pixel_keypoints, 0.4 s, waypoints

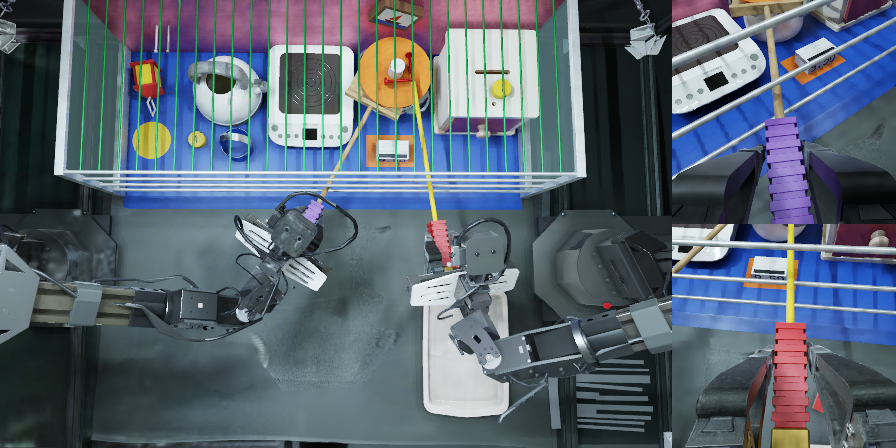R 158 20 726, -17 -69 70, 98 -14 11, 23. L -41 -13 771, 43 -62 65, 82 57 -1, 21. Camera 853, 2 -9 -100

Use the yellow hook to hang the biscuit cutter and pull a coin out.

R632609498597519502610517499 L439569501481500501471490501
